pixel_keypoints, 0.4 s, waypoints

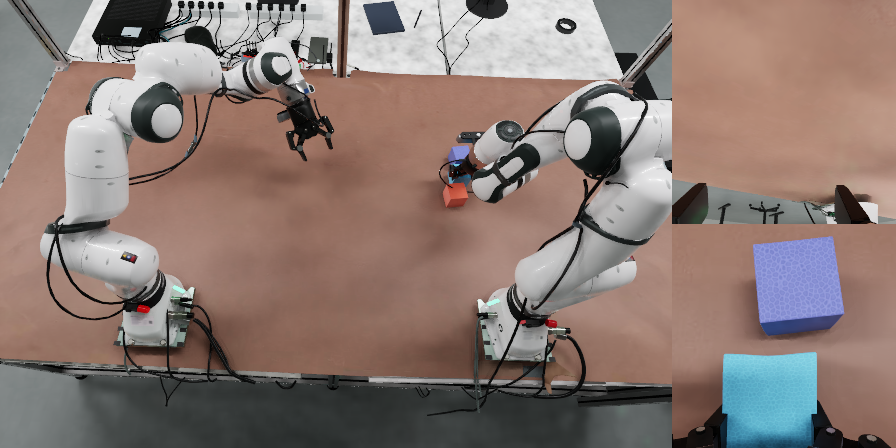R 435 -163 1346, -2 21 98, 100 -2 3, 54. L -55 -218 1236, 36 87 33, 86 -45 25, 89. Camera 1175, 1 -45 -89

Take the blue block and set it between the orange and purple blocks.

R635413509618431508627431507 L468344500498387501467409499
